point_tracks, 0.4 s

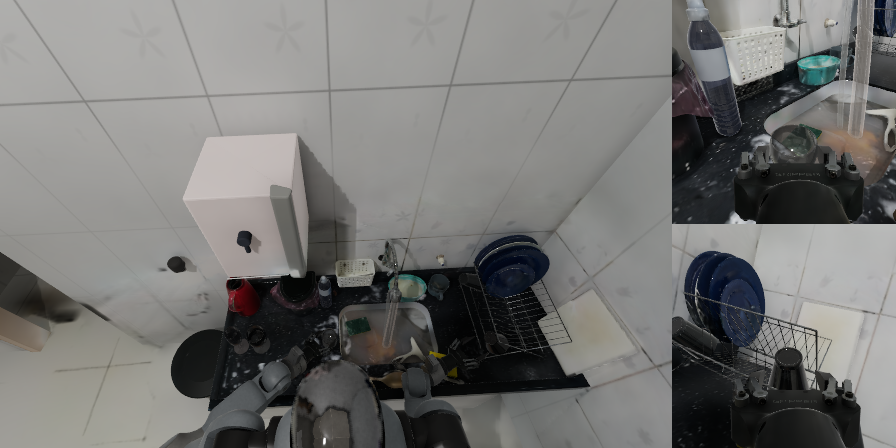R 545 459 1148, 91 -34 24, 40 52 -75, 70. L -25 464 1254, 61 -20 77, 73 51 -44, 62. Camera 1326, -2 -64 -77
0: (454.2, 359.4, 1.119)
1: (471.3, 335.6, 1.182)
2: (489.3, 355.3, 1.114)
10: (310.6, 351.4, 1.162)
11: (337.4, 342.9, 1.235)
12: (322.9, 329.4, 1.272)

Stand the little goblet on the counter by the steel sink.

0: (457.6, 357.6, 1.123)
1: (474.5, 334.1, 1.186)
2: (492.5, 353.4, 1.119)
10: (310.5, 351.7, 1.165)
11: (333.6, 339.8, 1.248)
12: (326.4, 333.1, 1.267)
